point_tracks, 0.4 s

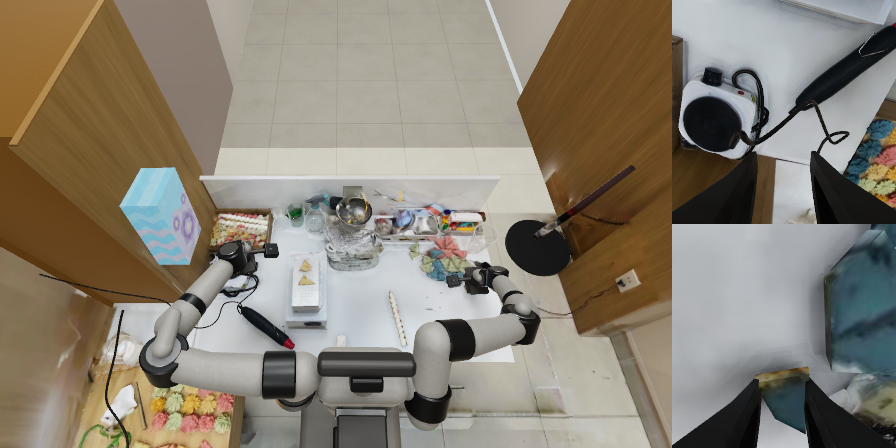R 512 248 1383, 0 50 87, -6 -87 50, 26. L -280 144 1148, 1 50 86, 25 84 -49, 33. Camera 1346, -1 -50 -86
0: (479.8, 277.0, 1.279)
1: (470.5, 294.2, 1.371)
2: (467.6, 282.8, 1.394)
10: (239.5, 252.8, 1.045)
11: (249.5, 276.7, 1.135)
12: (247.4, 261.7, 1.161)

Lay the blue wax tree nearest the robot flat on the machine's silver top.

0: (483.9, 273.9, 1.251)
1: (474.0, 291.0, 1.346)
2: (471.5, 281.1, 1.365)
10: (239.5, 252.8, 1.045)
11: (249.5, 276.7, 1.135)
12: (247.4, 261.7, 1.162)
